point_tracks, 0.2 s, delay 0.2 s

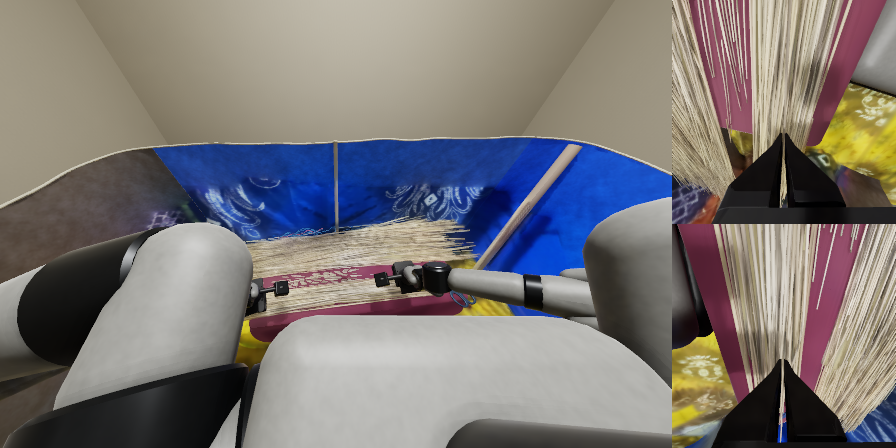R 229 213 693, -5 47 88, -14 -88 46, 3. L -258 269 642, -5 57 82, 27 80 -54, 2. Base. Camera 697, 0 -69 -72
0: (411.1, 274.1, 0.588)
1: (398.9, 285.0, 0.688)
2: (397.1, 278.7, 0.698)
10: (248.8, 293.3, 0.544)
11: (260.5, 306.3, 0.636)
12: (260.2, 299.6, 0.648)
base: (0.000, 0.000, 0.000)

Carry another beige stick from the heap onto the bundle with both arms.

0: (411.3, 277.2, 0.592)
1: (399.3, 287.2, 0.693)
2: (397.7, 281.7, 0.703)
10: (250.6, 294.4, 0.550)
11: (261.9, 306.7, 0.643)
12: (261.6, 300.7, 0.654)
